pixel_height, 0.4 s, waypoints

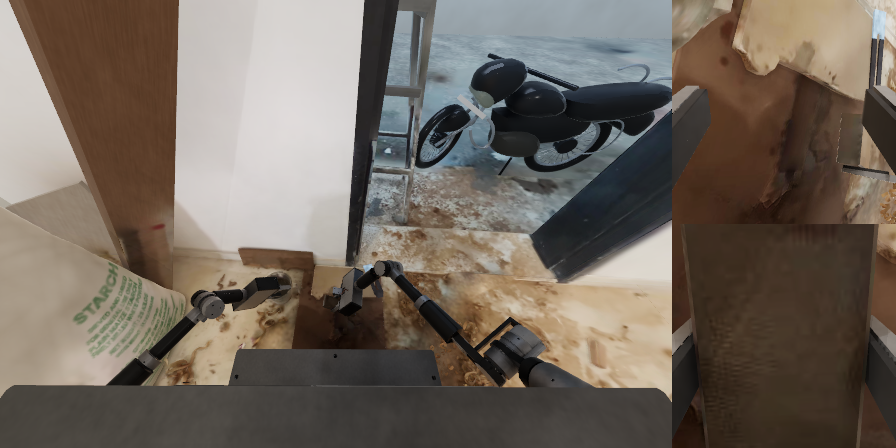R -2 911 333, -52 85 -9, 13 18 97, 46. L -198 832 353, 59 71 39, 70 -69 19, 51. Base. Camera 1020, 0 77 63, 100 0 0

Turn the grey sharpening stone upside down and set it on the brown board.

R332310060515485464454 L268292168463463529499 B500500500
